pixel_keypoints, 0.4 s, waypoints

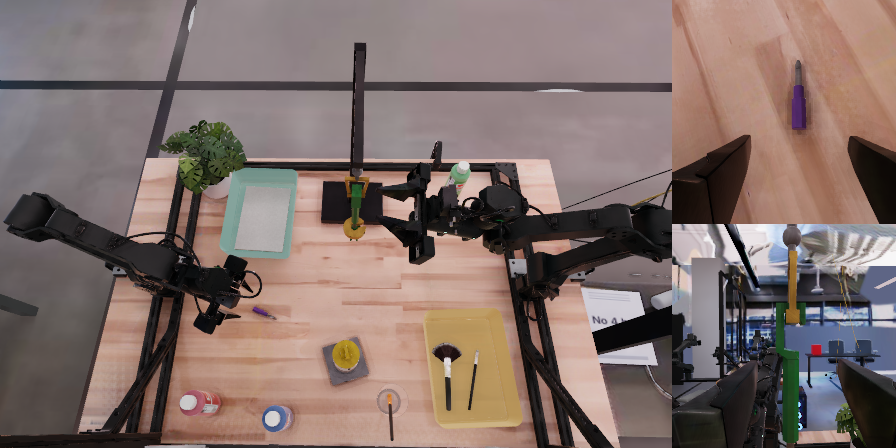R 79 -33 703, -94 -18 -28, 5 -91 42, 49. L -227 191 989, 53 44 73, -40 88 -24, 60. Camera 1025, -1 -43 -90

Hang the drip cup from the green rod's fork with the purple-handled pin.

R606491500545500498546444502 L385594530414639522423611520
